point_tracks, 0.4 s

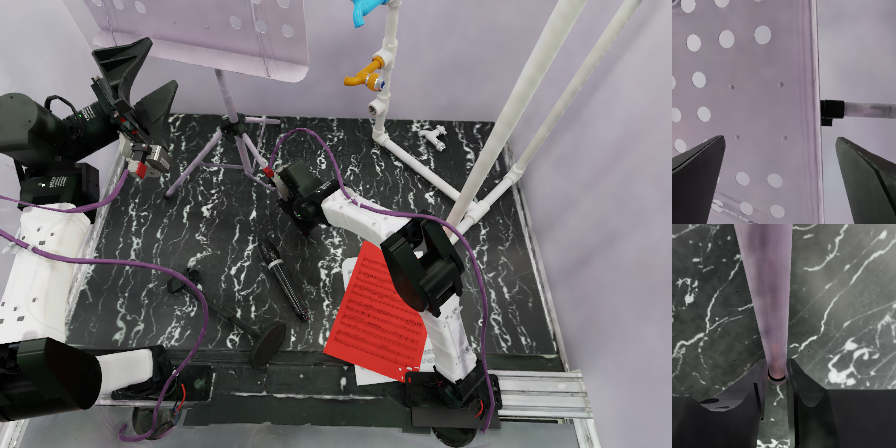R -87 1 962, -37 8 93, 73 -60 34, 14. L -270 -233 580, 83 -54 15, 4 33 94, 83. Camera 878, 3 -49 -87
0: (317.0, 220.1, 0.851)
1: (296.6, 228.3, 0.956)
2: (306.7, 220.3, 0.967)
10: (86.5, 110.6, 0.562)
11: (174.3, 94.0, 0.628)
12: (141.9, 46.2, 0.532)

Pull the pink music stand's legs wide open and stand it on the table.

0: (315.7, 220.7, 0.854)
1: (291.1, 231.2, 0.955)
2: (309.1, 217.6, 0.975)
10: (60.9, 132.5, 0.552)
11: (146.7, 105.9, 0.625)
12: (103.7, 53.8, 0.536)
